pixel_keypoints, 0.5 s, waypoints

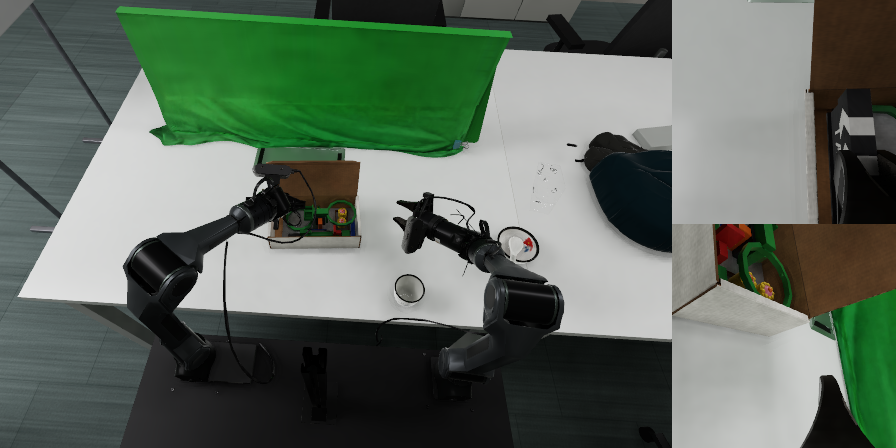R 167 -32 941, -63 -37 69, 14 -92 -37, 40. L -157 -56 964, -13 -5 99, 99 6 14, 14. Camera 934, 2 -52 -85

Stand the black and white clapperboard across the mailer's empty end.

R606524495560518482562483471 L440468502446468501438467503
